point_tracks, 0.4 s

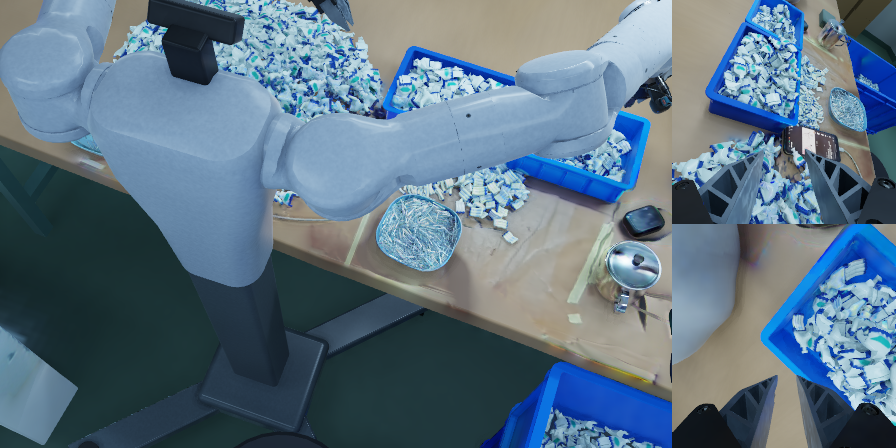R 540 -221 1312, 24 26 93, -91 41 12, 15. L 17 -372 1358, 56 74 38, -22 57 -79, 33. Camera 1225, 0 -45 -89
0: (644.9, 71.2, 1.200)
1: (643.7, 97.7, 1.310)
2: (625.5, 105.9, 1.314)
10: (308.6, -30.9, 1.312)
11: (342.2, 30.1, 1.336)
12: (348.1, 20.0, 1.379)

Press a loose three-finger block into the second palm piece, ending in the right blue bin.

0: (645.2, 72.7, 1.200)
1: (644.0, 99.6, 1.309)
2: (626.3, 107.5, 1.313)
10: (308.6, -30.8, 1.312)
11: (342.3, 30.3, 1.336)
12: (348.2, 20.1, 1.379)
